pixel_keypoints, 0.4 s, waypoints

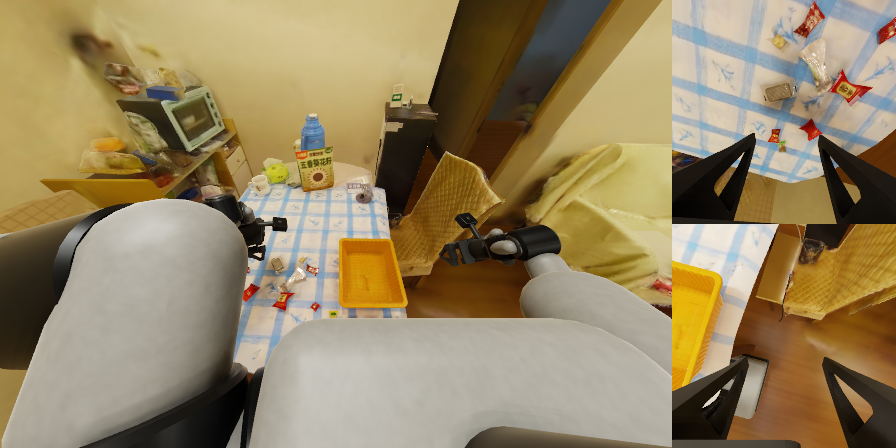R 392 95 623, -13 25 96, 97 -18 18, 89. L -249 82 622, 5 67 74, 27 70 -66, 74. Base. Camera 661, 0 -69 -72

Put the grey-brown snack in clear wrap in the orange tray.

R649536498603548499631538498 L422506581424557566441524567 B499500500
